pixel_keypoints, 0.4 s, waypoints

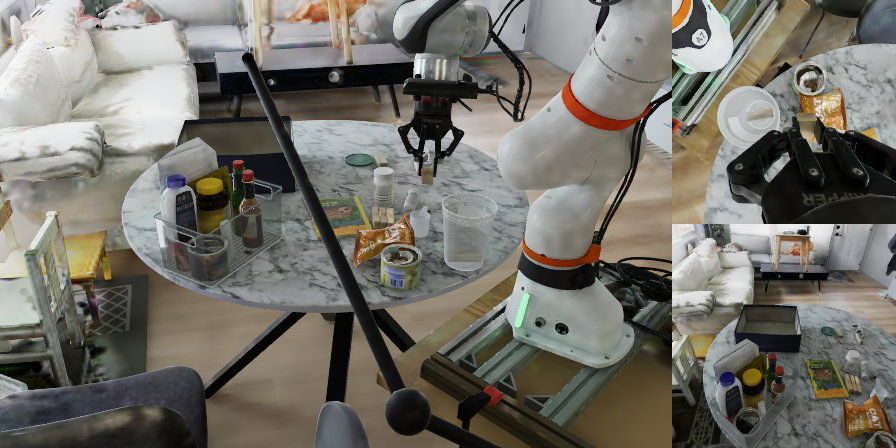R 188 -110 1312, -6 98 17, -99 -8 14, 25. Camera 751, -1 -87 -49

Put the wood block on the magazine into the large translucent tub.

R639329486642418468625417468
